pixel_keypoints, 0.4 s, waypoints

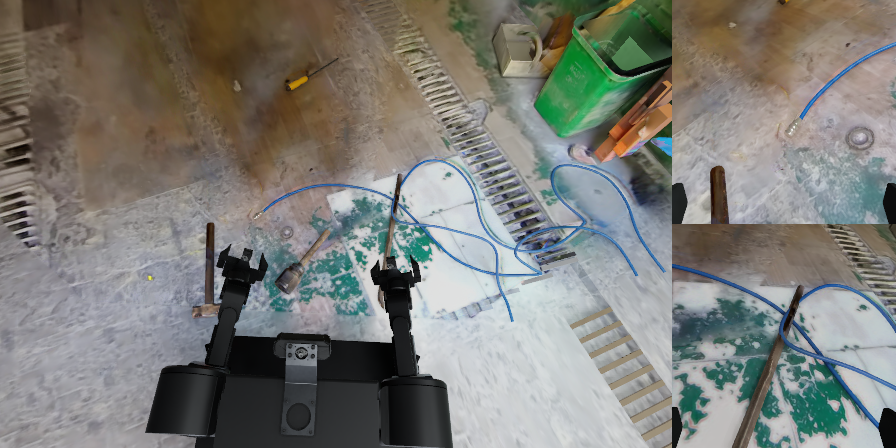R 186 117 1203, 5 -65 76, 96 -17 -21, 99. L -284 89 1200, 2 -67 75, 93 29 24, 99. Camera 1406, 2 -44 -90

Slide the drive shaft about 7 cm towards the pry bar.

L412580513440550511405531521
